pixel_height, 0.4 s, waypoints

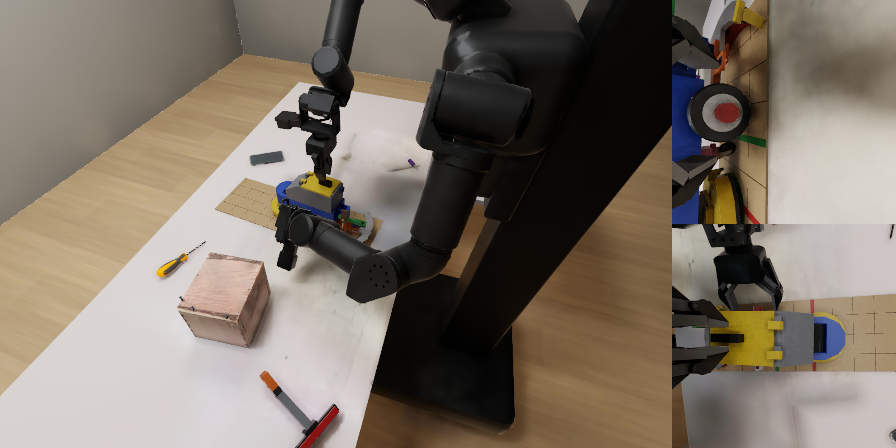R -34 624 791, 4 100 0, 43 -2 90, 22. L -53 792 733, 33 71 62, -89 2 45, 91. Camera 851, 0 73 68, 100 0 0

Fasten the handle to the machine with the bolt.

R323167247500500500501 L317227069500499500501
